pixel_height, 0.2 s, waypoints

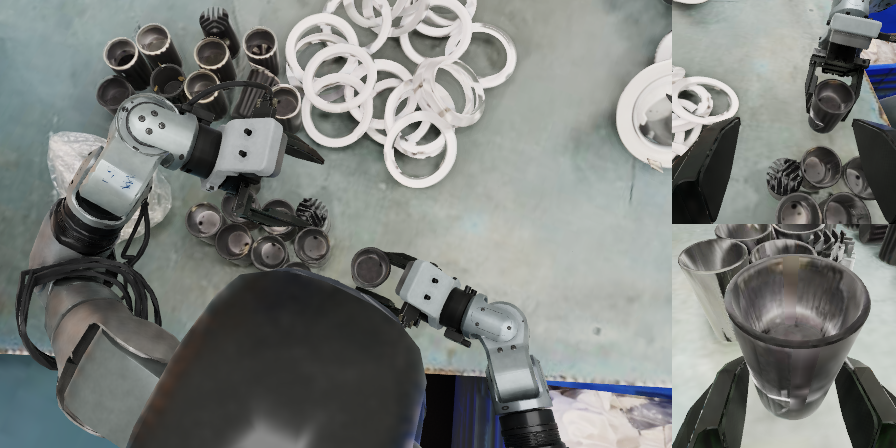R 47 677 78, -83 38 41, 45 2 89, 43. L -31 539 150, 84 51 -19, -22 -1 -98, 65. Camera 734, 0 98 21, 100 0 0

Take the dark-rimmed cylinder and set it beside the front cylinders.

R367285031501501500487 L300186204500499496501
